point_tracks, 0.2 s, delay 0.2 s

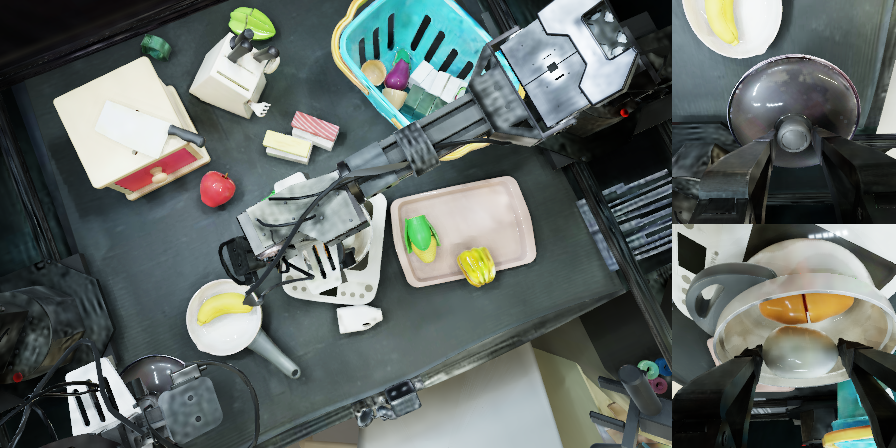R 6 9 631, 34 2 94, -33 -94 13, 55. L -228 223 521, -1 12 99, 41 91 -10, 26. Camera 714, 1 -12 -99
0: (306.8, 229.9, 0.518)
1: (348.4, 254.5, 0.626)
2: (331.5, 206.3, 0.636)
10: (93.4, 447.6, 0.402)
11: (154.7, 426.0, 0.519)
12: (141.0, 390.3, 0.523)

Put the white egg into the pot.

0: (312.8, 230.4, 0.522)
1: (347.6, 242.0, 0.633)
2: (339.5, 219.9, 0.638)
10: (93.4, 447.5, 0.402)
11: (150.7, 415.9, 0.520)
12: (144.7, 400.2, 0.522)
